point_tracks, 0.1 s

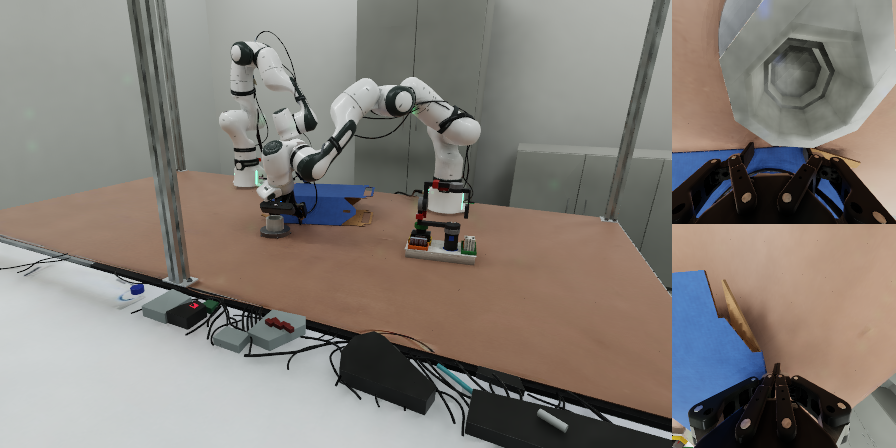R -132 -180 1803, 33 92 22, 19 -30 94, 0. L -177 -6 1516, 8 69 71, -98 -7 19, 80. Camera 487, 0 -95 -32
0: (298.4, 160.1, 1.776)
1: (306.8, 185.4, 1.793)
2: (308.0, 184.5, 1.812)
10: (285.0, 199.7, 1.431)
11: (278.2, 221.6, 1.526)
12: (303.0, 223.5, 1.507)

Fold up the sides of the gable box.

0: (295.2, 155.5, 1.744)
1: (304.0, 181.2, 1.762)
2: (305.3, 180.3, 1.780)
10: (285.8, 199.6, 1.435)
11: (279.4, 221.3, 1.531)
12: (304.0, 223.1, 1.511)
